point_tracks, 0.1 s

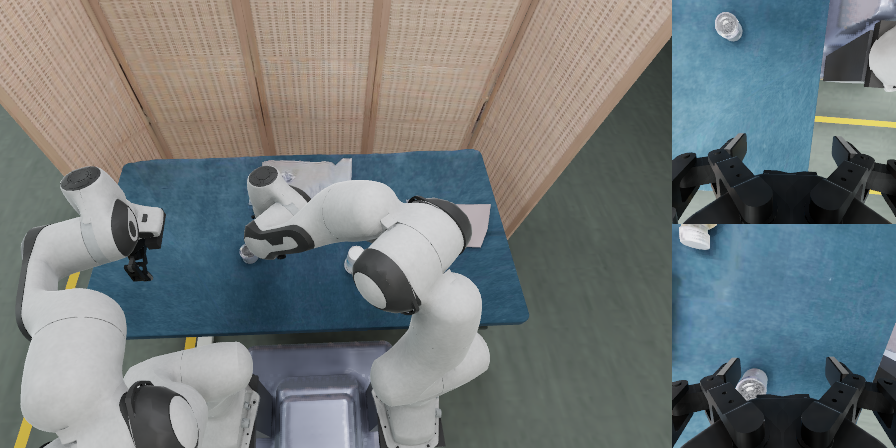R -171 58 1208, -1 52 86, 25 83 -50, 85. L -462 94 1005, 0 54 84, 10 84 -54, 85. Camera 1225, 1 -52 -86
0: (274.0, 222.6, 1.105)
1: (275.8, 228.8, 1.234)
2: (282.1, 258.7, 1.182)
10: (130.1, 236.7, 0.904)
11: (147.8, 280.6, 0.977)
12: (154.0, 243.4, 1.033)

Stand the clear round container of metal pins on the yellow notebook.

0: (257.8, 222.9, 1.137)
1: (261.0, 229.0, 1.265)
2: (267.0, 258.0, 1.213)
10: (129.3, 236.9, 0.903)
11: (147.1, 281.0, 0.975)
12: (153.3, 243.7, 1.032)
